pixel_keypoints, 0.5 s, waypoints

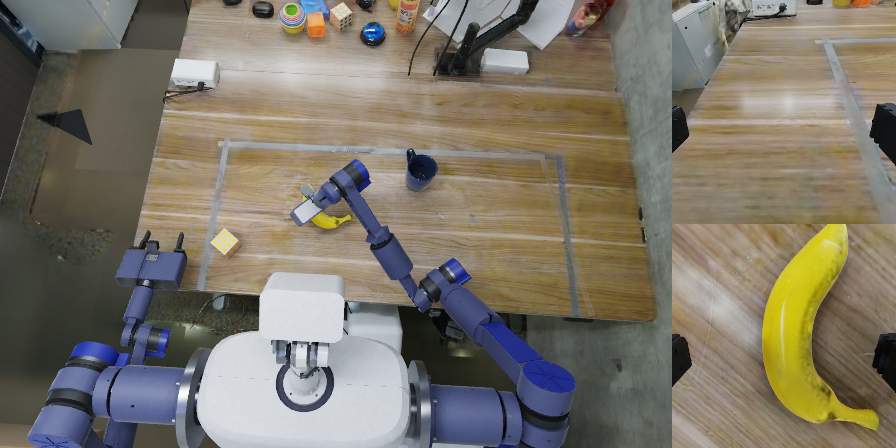R -64 -49 1231, -19 6 98, 78 -60 19, 82. L -460 34 1189, 5 -77 63, 100 6 -1, 82. Camera 1247, 0 -30 -95

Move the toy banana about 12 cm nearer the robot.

R485478550465499546492468545 L316575500349520500311517500
